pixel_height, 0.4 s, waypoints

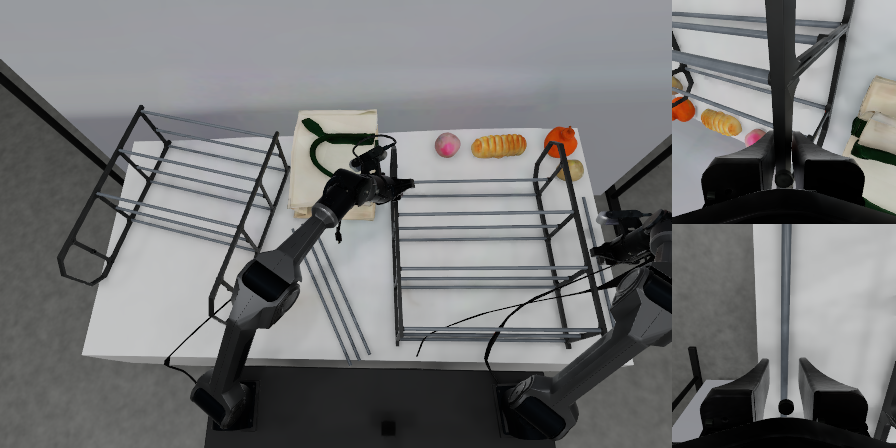R 603 1037 313, 0 100 2, -100 0 0, 25. L 76 905 455, 46 82 34, -88 48 3, 13. Camera 1084, -7 92 38, 100 8 0

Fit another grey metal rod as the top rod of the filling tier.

R607262042498501501499 L396192179500499500487
